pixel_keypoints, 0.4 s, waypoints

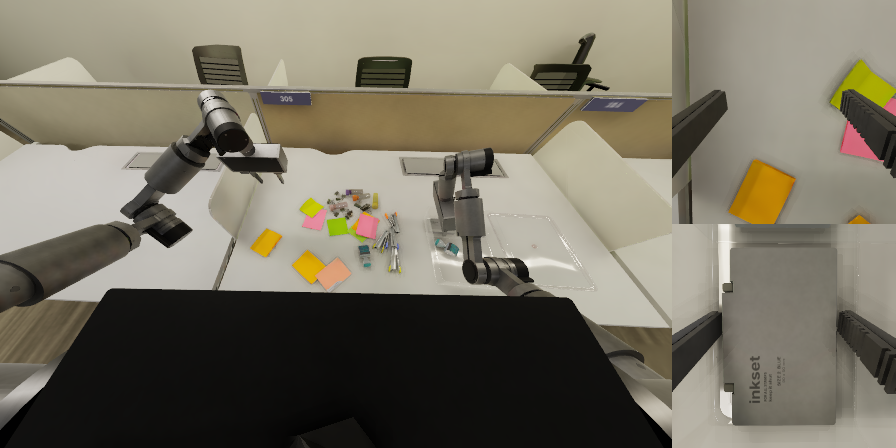R 415 6 733, 38 53 76, -9 84 -54, 69. L -223 -149 649, 1 23 97, 100 2 -1, 68. Base. Head 0 58. Camera 637, 0 -54 -84

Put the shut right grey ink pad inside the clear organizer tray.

R609473480605488479610514487 L422407502451436502422435502 B500500500 E500499
